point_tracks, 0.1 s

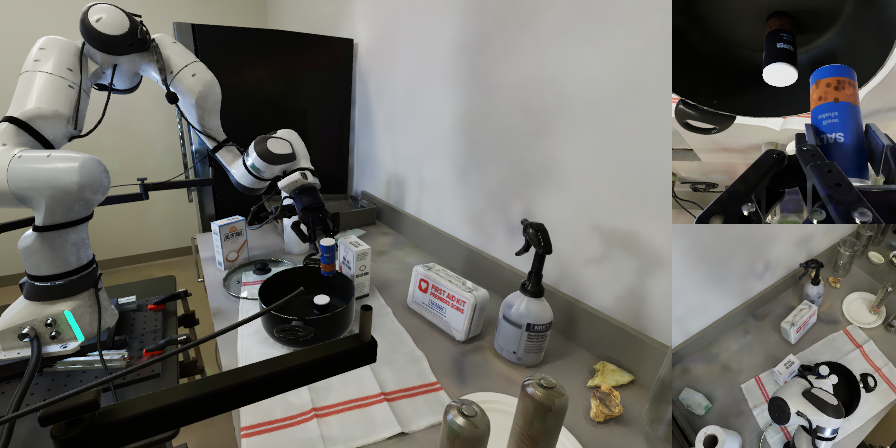R -25 65 856, 35 90 -26, 87 -20 46, 38. Camera 564, 0 -93 -36
0: (310.7, 207.6, 0.887)
1: (316.1, 252.6, 0.843)
2: (336.1, 247.2, 0.870)

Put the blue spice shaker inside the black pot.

0: (299.5, 222.1, 0.898)
1: (307.5, 266.3, 0.864)
2: (315.0, 264.6, 0.872)
